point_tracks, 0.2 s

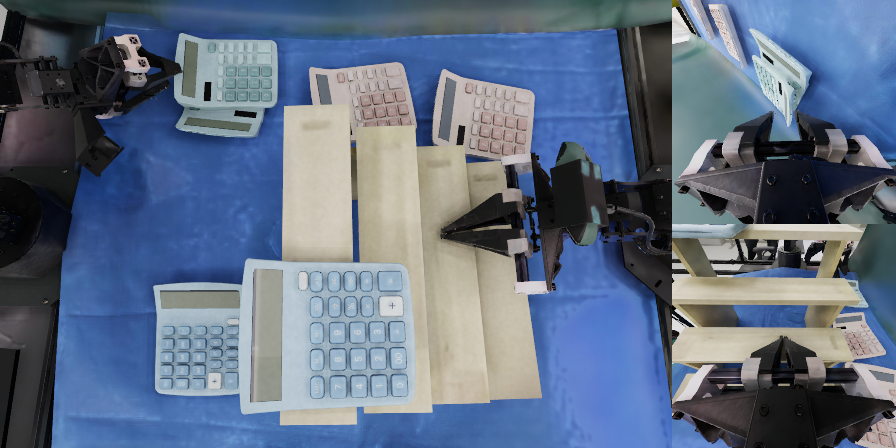R 142 10 560, -90 12 42, -2 -97 23, 0. L -248 -214 688, 67 -26 70, -65 25 72, 36. Camera 680, -4 -24 -97
0: (568.6, 220.1, 0.509)
1: (456.7, 240.6, 0.557)
2: (455.4, 224.0, 0.562)
10: (78.1, 81.1, 0.604)
11: (157.2, 85.4, 0.708)
12: (172.5, 67.2, 0.668)

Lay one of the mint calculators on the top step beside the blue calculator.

0: (569.2, 221.5, 0.511)
1: (458.2, 242.6, 0.561)
2: (456.8, 226.1, 0.566)
10: (78.7, 79.0, 0.606)
11: (157.2, 83.9, 0.710)
12: (172.4, 65.3, 0.671)
